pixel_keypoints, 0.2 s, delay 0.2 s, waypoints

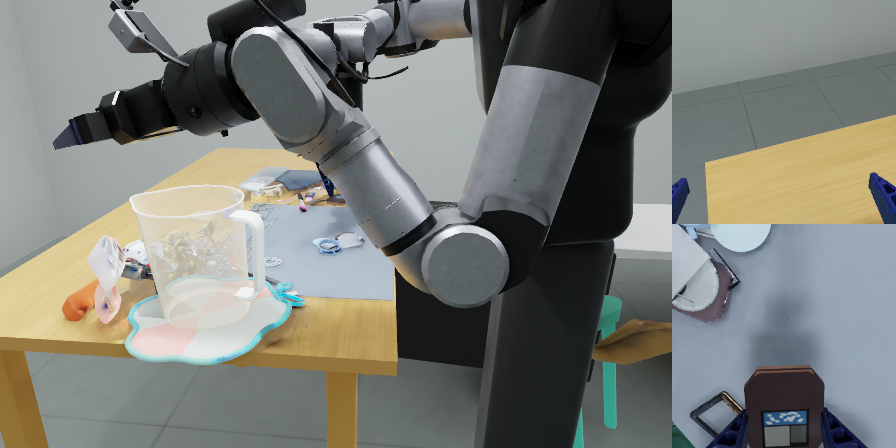R 8 -56 967, 0 94 34, -85 -18 49, 40. L -297 -109 610, -90 14 42, 36 -30 88, 103. Camera 346, 0 -94 -34

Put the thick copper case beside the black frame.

R500394543511484544491478539
